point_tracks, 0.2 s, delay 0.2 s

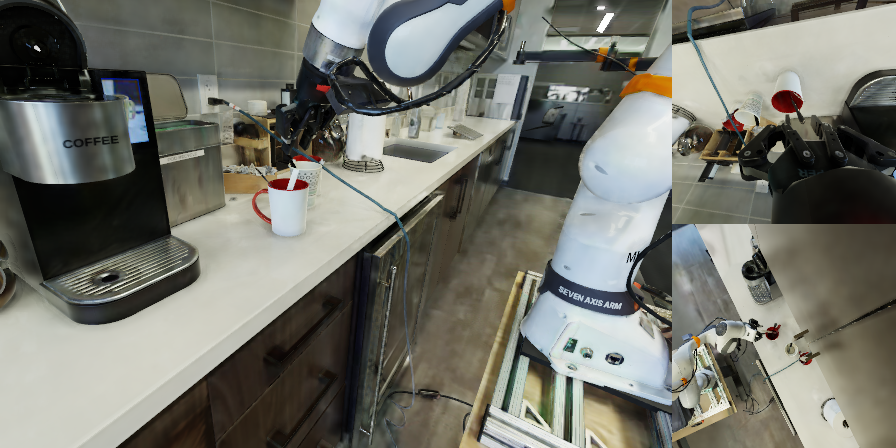R -77 -154 664, -38 63 68, -66 34 -67, 42. Camera 342, 6 -91 -40
0: (317.4, 89.8, 0.582)
1: (307.9, 142.3, 0.685)
2: (284.3, 148.0, 0.643)

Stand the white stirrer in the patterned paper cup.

0: (323.3, 107.9, 0.553)
1: (316.5, 157.1, 0.661)
2: (287.2, 159.3, 0.629)
